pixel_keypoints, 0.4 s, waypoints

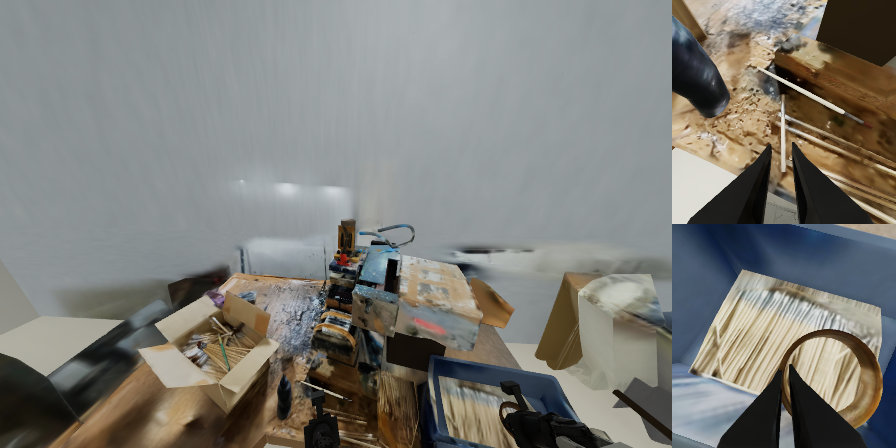R 533 620 583, -5 62 78, 99 -3 10, 8. L -57 668 636, -18 43 88, 97 -9 23, 24. Base. Camera 885, 0 -94 -33

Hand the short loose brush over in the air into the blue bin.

R702810539666798533671796532 L487825499489791497479797501 B500500500
